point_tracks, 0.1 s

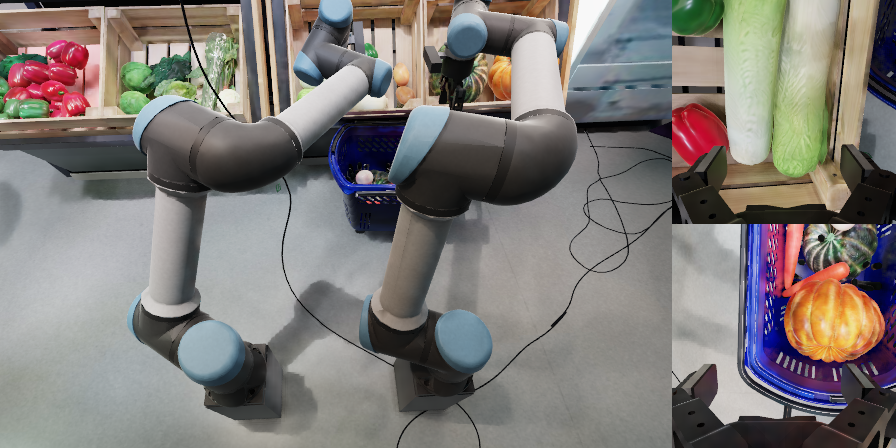R 301 -309 1014, 2 66 76, -4 -75 66, 85. L -11 -466 1111, -4 3 100, 9 100 -3, 77. Camera 1271, -1 -54 -84
0: (456.6, 67.7, 0.923)
1: (451.2, 121.6, 0.979)
2: (442.2, 100.2, 1.048)
10: (333.6, 47.4, 0.991)
11: (333.7, 83.7, 1.110)
12: (330.8, 51.7, 1.113)

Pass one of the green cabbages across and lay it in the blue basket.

0: (457.0, 67.7, 0.921)
1: (451.6, 121.8, 0.977)
2: (442.6, 100.3, 1.046)
10: (338.5, 48.3, 1.042)
11: (337.8, 81.9, 1.162)
12: (336.7, 50.8, 1.162)
